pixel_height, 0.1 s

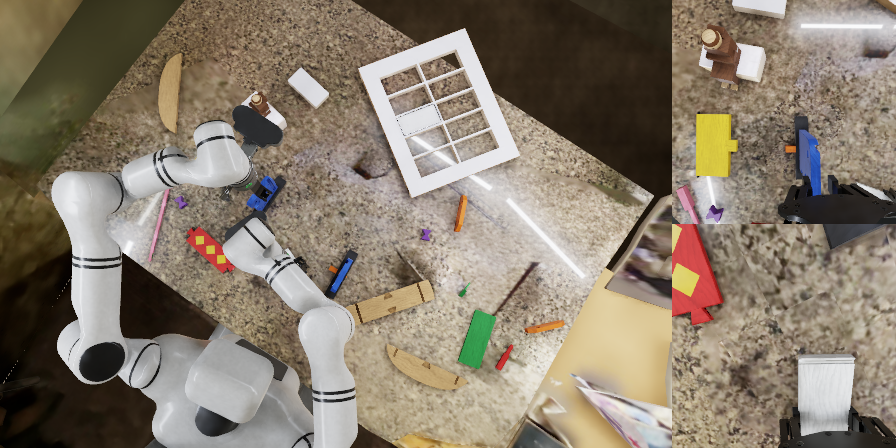R -97 1148 1, 15 97 -21, 82 0 58, 53. L -169 996 186, 0 100 0, 83 1 -55, 24. Camera 1163, 1 99 11, 100 -1 0

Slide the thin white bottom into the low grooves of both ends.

R294276015500500500459 L256191159500500500501
